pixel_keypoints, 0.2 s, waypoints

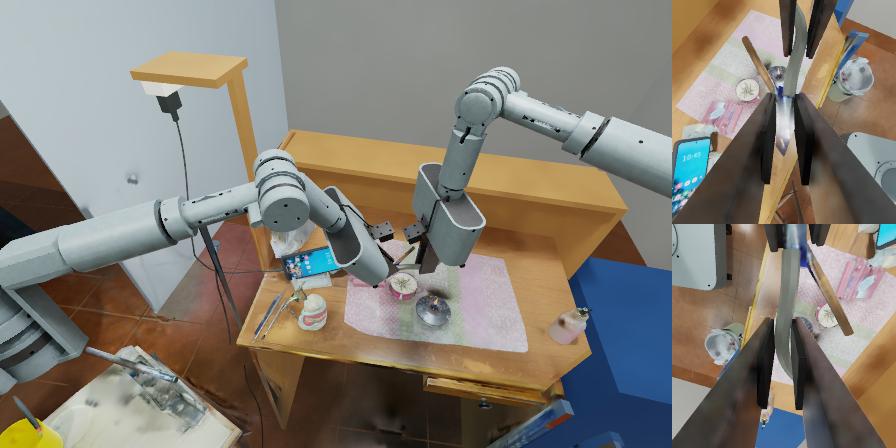R 169 76 604, -1 72 70, -18 -69 70, 12. L 96 79 598, 56 47 69, 28 67 -69, 13. Base. Camera 757, 0 -72 -69

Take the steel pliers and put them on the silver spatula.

R604491500594578486584543513 L518521500552570508549557493
